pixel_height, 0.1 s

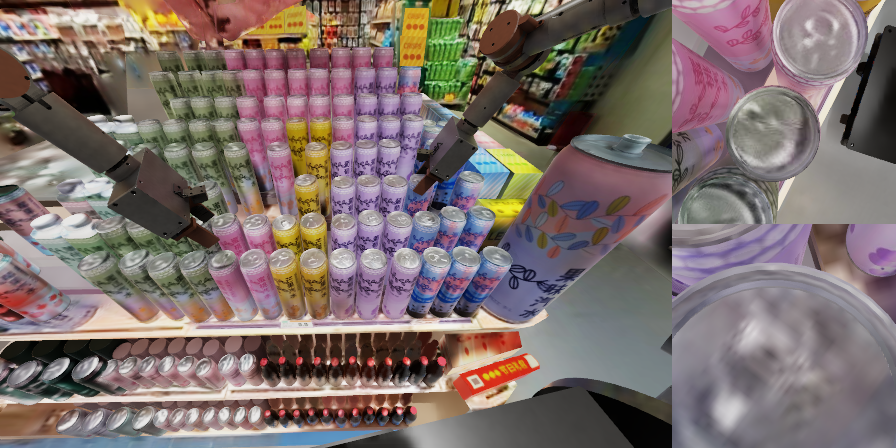R 210 299 505, -39 91 12, 29 0 96, 63. L -254 289 330, 35 92 19, 47 1 -88, 72. Base. Head -10 42. Camera 617, -1 65 76, 100 1 0

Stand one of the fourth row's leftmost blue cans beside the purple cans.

R421183315500500500459 L206227328500500500500 B500500500 E501499
